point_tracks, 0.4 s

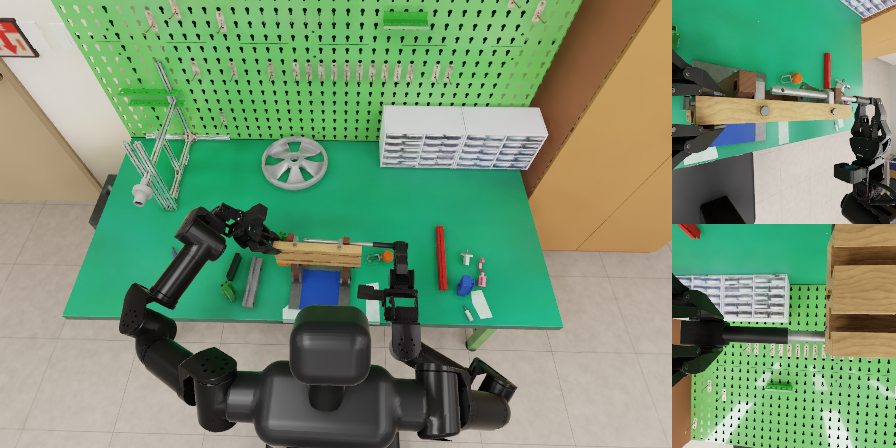R 203 75 1307, 4 -85 53, -3 -53 -85, 26. L -186 73 1312, 71 41 57, -7 85 -53, 28. Camera 1428, 0 -54 -84
0: (401.3, 282.4, 1.243)
1: (399.0, 251.0, 1.326)
2: (400.6, 244.0, 1.287)
10: (246.1, 231.8, 1.244)
11: (276.4, 253.5, 1.299)
12: (278.6, 240.4, 1.325)

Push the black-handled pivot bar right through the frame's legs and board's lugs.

0: (401.6, 282.4, 1.243)
1: (399.8, 250.0, 1.321)
2: (400.8, 245.1, 1.293)
10: (246.5, 231.8, 1.244)
11: (277.2, 251.9, 1.302)
12: (278.8, 242.4, 1.321)
